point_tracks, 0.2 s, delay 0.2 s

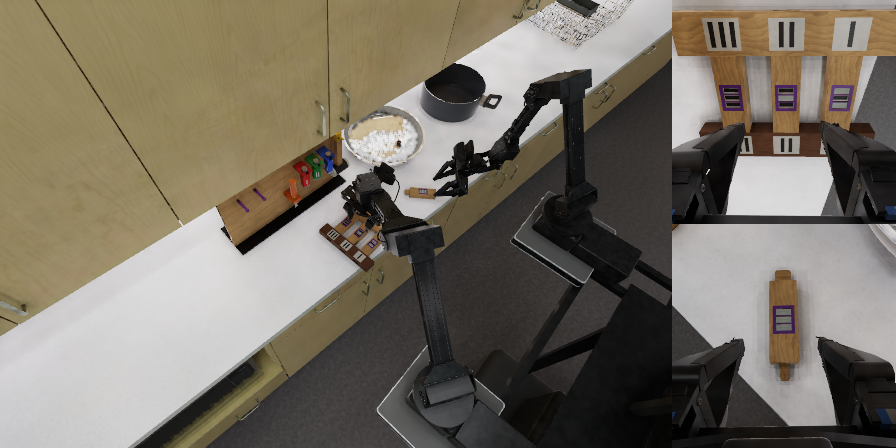R 343 -130 1331, -70 31 64, 9 -85 52, 63. L 74 -3 1232, -1 52 86, 72 60 -35, 63. Camera 1132, 0 -52 -86
0: (468.9, 171.9, 1.254)
1: (437.1, 195.9, 1.310)
2: (436.2, 176.3, 1.353)
10: (362.3, 201.3, 1.129)
11: (369.5, 230.9, 1.217)
12: (349.9, 215.1, 1.246)

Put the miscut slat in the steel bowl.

0: (469.0, 171.9, 1.254)
1: (437.1, 196.0, 1.309)
2: (436.2, 176.3, 1.353)
10: (362.3, 202.9, 1.134)
11: (370.0, 232.6, 1.221)
12: (350.2, 216.9, 1.251)
